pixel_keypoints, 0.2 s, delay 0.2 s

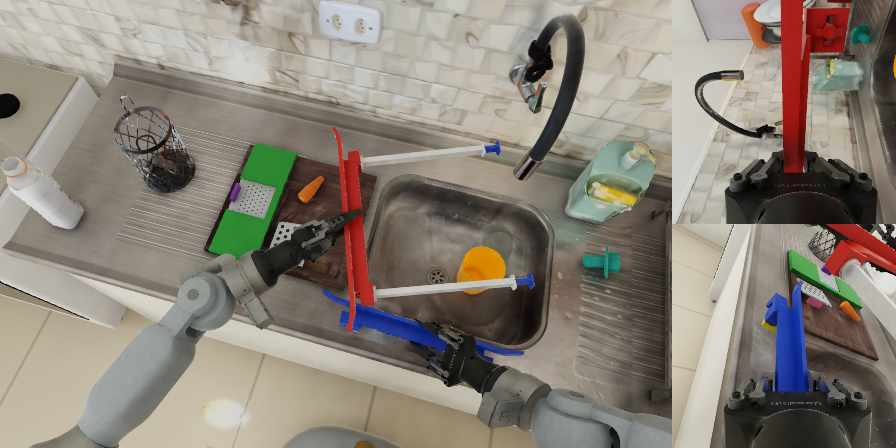R 148 200 820, -56 -28 78, 26 -95 -15, 38. L 36 -13 771, 87 -49 8, 13 39 91, 22. Camera 1025, 0 -41 -91

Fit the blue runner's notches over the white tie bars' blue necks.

R662708480607660479611646487 L461539500521492487519485513
